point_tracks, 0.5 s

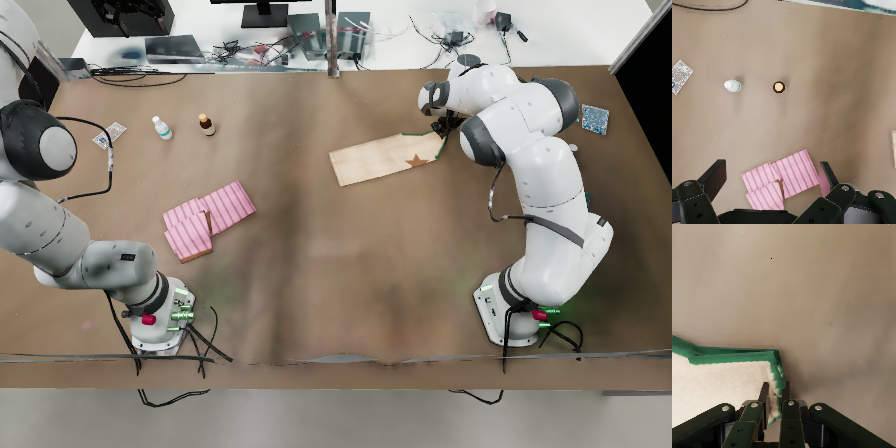R 414 -341 1349, 8 41 91, 94 -33 7, 13. L -491 -493 910, 5 37 93, 99 -14 0, 88. Camera 1099, -2 -43 -90
0: (451.1, 113.3, 1.240)
1: (440.1, 136.3, 1.348)
2: (448.1, 133.6, 1.350)
10: (116.8, -13.3, 0.798)
11: (166.7, 30.2, 0.910)
12: (125.1, 35.9, 0.909)

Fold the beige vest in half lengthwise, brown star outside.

0: (446.0, 95.0, 1.147)
1: (440.6, 120.4, 1.255)
2: (445.9, 118.1, 1.254)
